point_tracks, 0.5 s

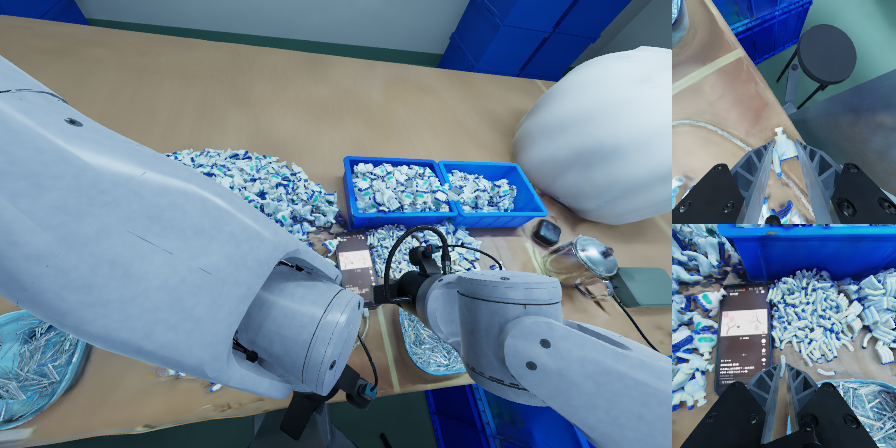R 109 116 455, -18 10 98, 98 0 18, 4. L -22 259 377, 6 70 71, -44 66 -61, 25. Camera 470, 15 -49 -86
0: (426.2, 296.8, 0.337)
1: (386.4, 284.1, 0.452)
2: (397.8, 283.6, 0.457)
10: (312.1, 363.9, 0.292)
11: (315.2, 400.4, 0.363)
12: (328.7, 370.2, 0.390)

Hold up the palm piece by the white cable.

0: (426.2, 297.0, 0.337)
1: (387.2, 284.2, 0.453)
2: (396.9, 283.8, 0.456)
10: (309.0, 356.4, 0.273)
11: (317.3, 387.5, 0.351)
12: (323.6, 373.5, 0.363)
